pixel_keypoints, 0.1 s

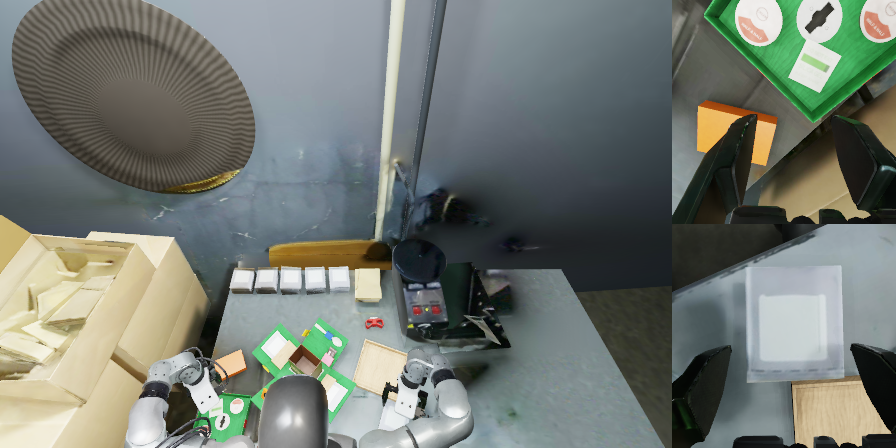R 179 522 876, -20 92 34, -92 -30 26, 81. L -357 471 886, 9 71 70, -79 48 -39, 49. Camera 1071, 1 -66 -75

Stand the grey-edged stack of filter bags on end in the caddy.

R576726499582787499545760502 L361741495364769503387756490
